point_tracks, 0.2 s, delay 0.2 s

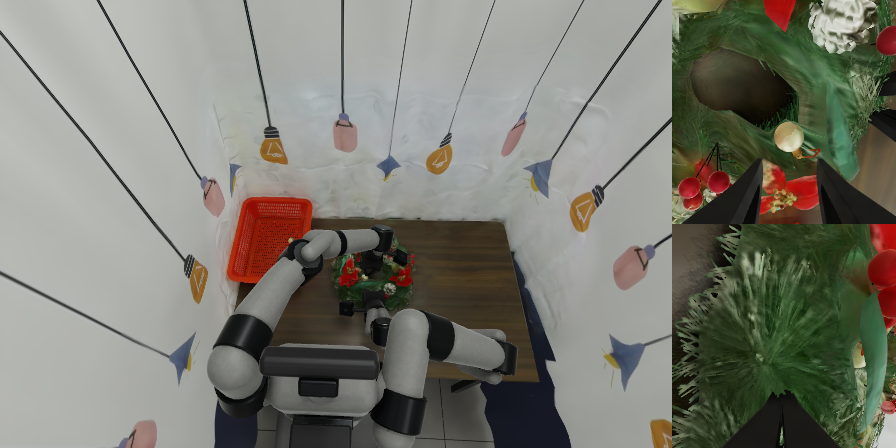R 113 239 1251, -7 -21 98, -1 -98 -21, 0. L 106 149 1236, -10 66 75, -13 74 -66, 34. Camera 1244, -1 -51 -86
0: (376.3, 311.5, 1.134)
1: (370.0, 298.6, 1.253)
2: (370.0, 293.0, 1.249)
10: (374.6, 247.2, 1.146)
11: (367.5, 276.2, 1.218)
12: (368.7, 262.9, 1.254)

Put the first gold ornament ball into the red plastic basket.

0: (376.3, 315.0, 1.136)
1: (369.8, 303.1, 1.256)
2: (369.8, 297.4, 1.252)
10: (374.2, 248.7, 1.151)
11: (366.8, 277.2, 1.224)
12: (368.1, 263.9, 1.259)
